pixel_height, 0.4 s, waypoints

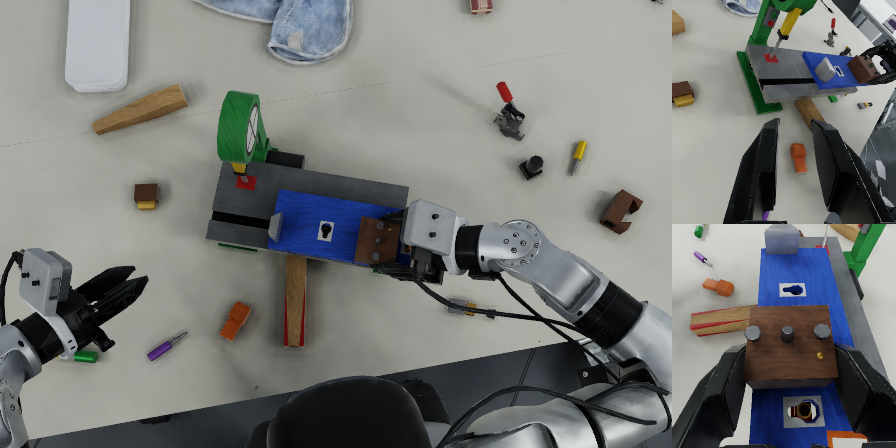R 56 812 190, -84 51 16, 19 1 98, 51. L -229 765 139, 67 41 62, 74 -43 -51, 21. Camera 926, 0 97 26, 100 0 0

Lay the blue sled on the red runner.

R382244108499500500460 L132278161500500500501
